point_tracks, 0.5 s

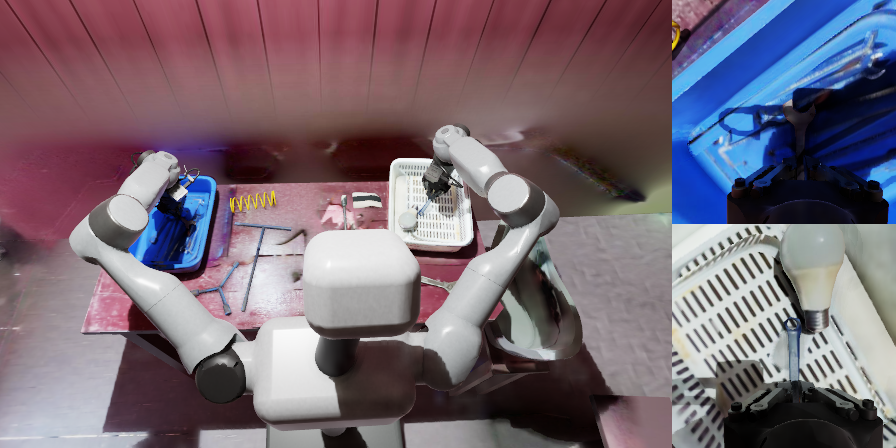R 325 -87 1383, 4 44 89, -82 -50 29, 10. L -523 -28 1340, -15 41 90, -59 69 -41, 10. Camera 1158, 1 -51 -86
0: (437.2, 179.7, 1.276)
1: (434.6, 200.9, 1.379)
2: (426.9, 196.6, 1.387)
10: (170.4, 198.6, 1.232)
11: (175.1, 218.6, 1.334)
12: (181.9, 212.4, 1.346)

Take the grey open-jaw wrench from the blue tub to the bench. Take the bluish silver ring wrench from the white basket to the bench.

0: (438.9, 175.6, 1.256)
1: (434.9, 196.8, 1.360)
2: (429.7, 194.0, 1.366)
10: (167.6, 193.9, 1.208)
11: (173.7, 213.9, 1.312)
12: (178.3, 209.7, 1.320)
